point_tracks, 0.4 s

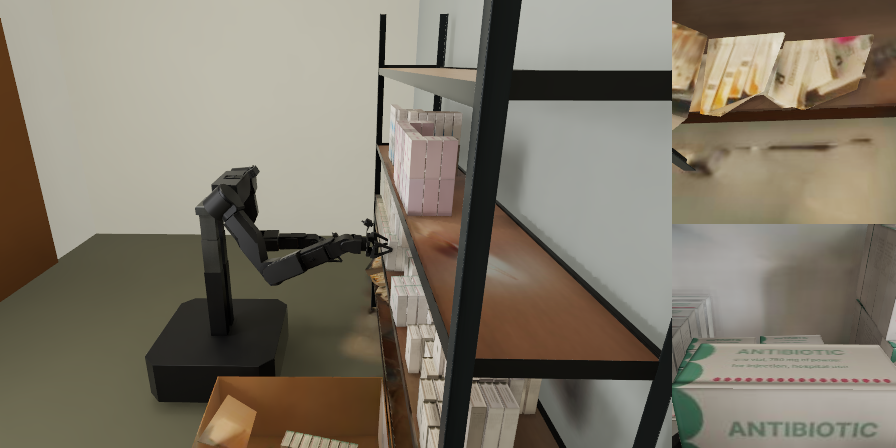R 209 86 1737, 100 7 -6, -8 33 -94, 76. L 21 173 2420, 83 48 27, 2 47 -88, 99. Base. Camera 854, 0 -94 -34
0: (358.7, 243.8, 1.744)
1: (388.6, 241.4, 1.782)
2: (389.5, 250.6, 1.692)
10: (321.6, 245.2, 2.387)
11: (340.2, 261.4, 2.367)
12: (339.6, 249.9, 2.473)
base: (0.000, 0.000, 0.000)

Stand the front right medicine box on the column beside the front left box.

0: (355.1, 227.9, 1.775)
1: (384.2, 224.6, 1.813)
2: (385.6, 232.6, 1.728)
